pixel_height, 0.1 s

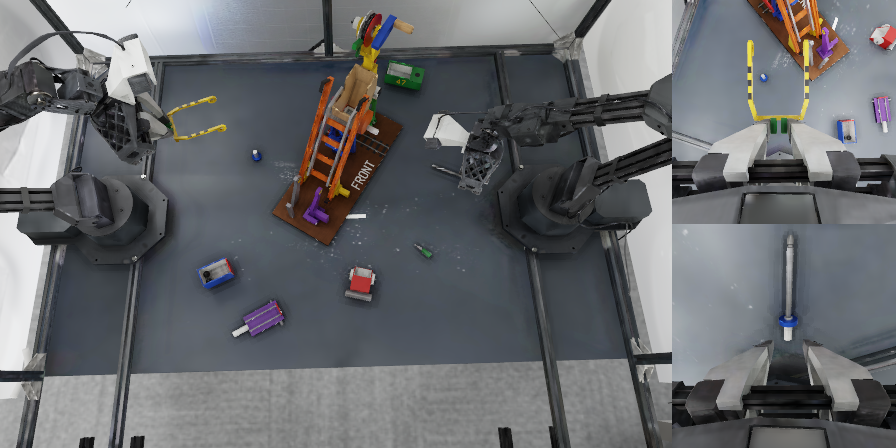R 297 920 406, 9 99 -4, 40 0 92, 32. L -298 670 380, 47 86 18, 35 0 -94, 18. Camera 968, -1 95 30, 100 1 0

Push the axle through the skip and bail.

R476177034499502500501 L164129299500500500482
